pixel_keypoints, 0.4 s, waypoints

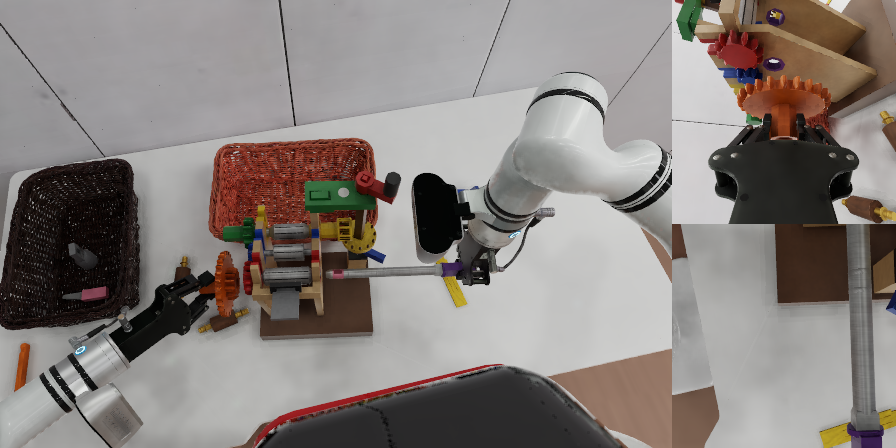R 185 64 665, 0 45 89, -4 -89 45, 12. L -188 92 665, 69 -52 51, 2 71 70, 25. Camera 792, 0 -45 -89

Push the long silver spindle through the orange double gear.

R621514498602577502601558494 L296675500372602487370588514
